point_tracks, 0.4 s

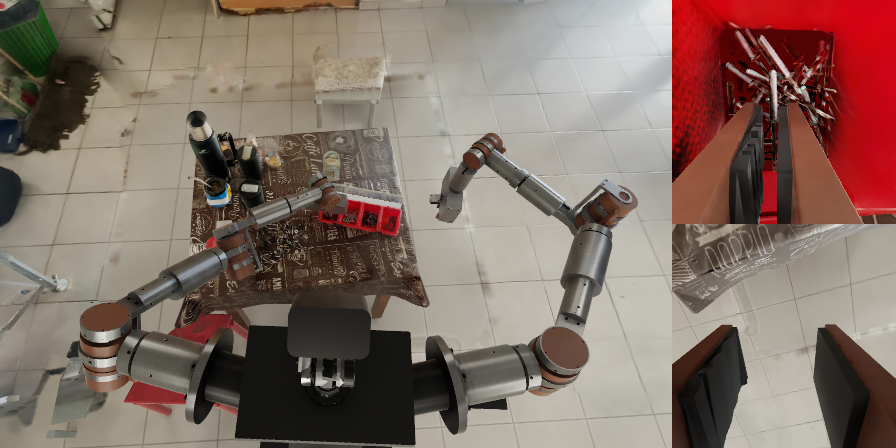R 336 -41 1320, -7 44 89, 20 -87 45, 30. L -24 -43 1480, 10 30 95, 97 16 -16, 6. Camera 1332, 2 -46 -89
0: (453.3, 192.0, 1.213)
1: (440.6, 218.0, 1.309)
2: (441.9, 204.5, 1.332)
10: (324.9, 200.0, 1.366)
11: (332.7, 212.5, 1.478)
12: (325.8, 211.3, 1.482)

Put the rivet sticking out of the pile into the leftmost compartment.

0: (453.3, 191.9, 1.213)
1: (440.6, 218.0, 1.309)
2: (442.0, 204.4, 1.332)
10: (325.0, 200.2, 1.367)
11: (334.9, 212.9, 1.478)
12: (323.9, 211.2, 1.484)
